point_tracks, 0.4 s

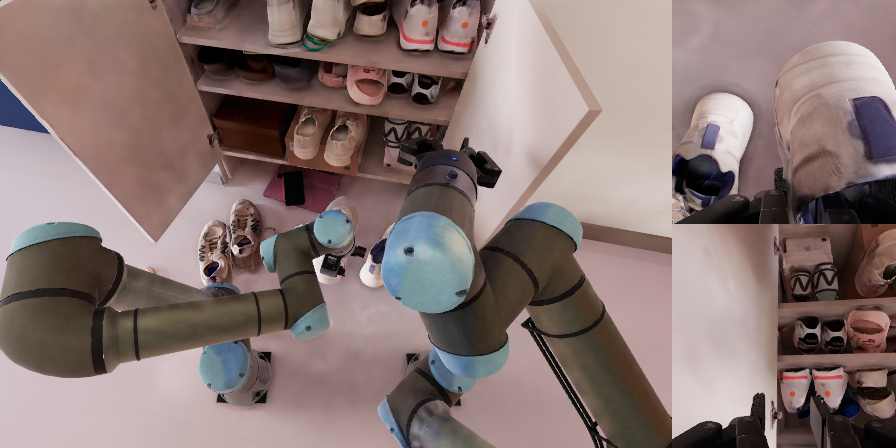R 179 -124 524, 33 -54 78, -94 -30 19, 35. L 21 74 967, 9 21 97, -95 -29 15, 18. Camera 1063, 0 -53 -85
0: (445.1, 177.2, 0.430)
1: (468.8, 148.6, 0.519)
2: (433.5, 139.5, 0.529)
10: (340.4, 243.3, 0.850)
11: (337.2, 247.9, 0.970)
12: (349.7, 251.9, 0.964)

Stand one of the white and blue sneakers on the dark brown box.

0: (445.2, 177.1, 0.430)
1: (468.6, 148.5, 0.519)
2: (433.7, 139.6, 0.529)
10: (309.6, 222.7, 0.775)
11: (313.9, 231.6, 0.893)
12: (321.1, 233.9, 0.890)
